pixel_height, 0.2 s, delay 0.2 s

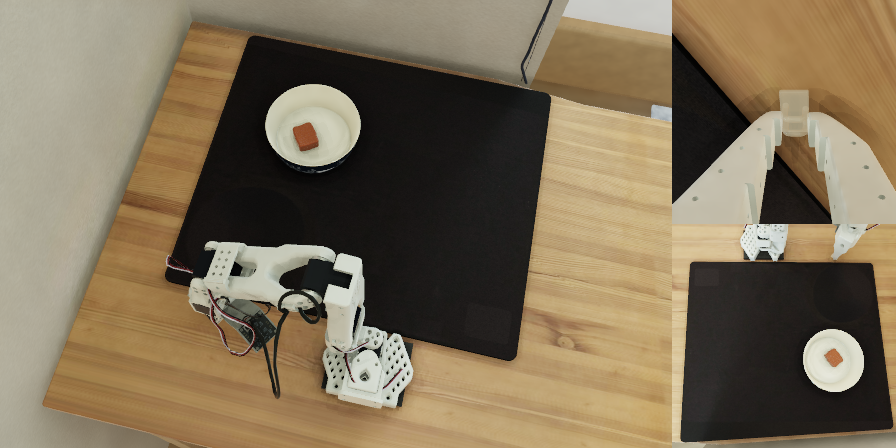R -138 840 238, -1 100 0, -71 -1 -70, 8. Camera 853, 0 92 39, 100 0 0

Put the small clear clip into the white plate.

R222310026499500497492
